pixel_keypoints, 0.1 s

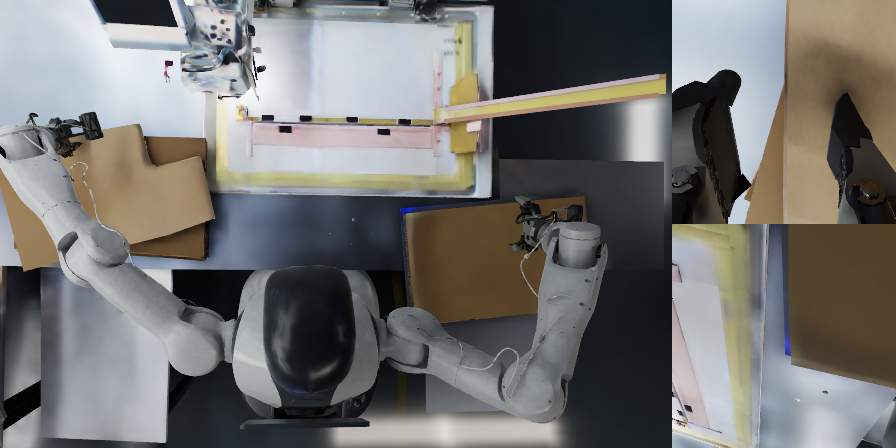R 469 -9 1241, -17 -25 95, 8 96 27, 121. L -720 -243 1309, -4 -30 95, 21 93 31, 36. Camera 1421, 4 0 -100

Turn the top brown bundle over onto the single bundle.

R705514500679456500678533500 L218378502242374498239364506
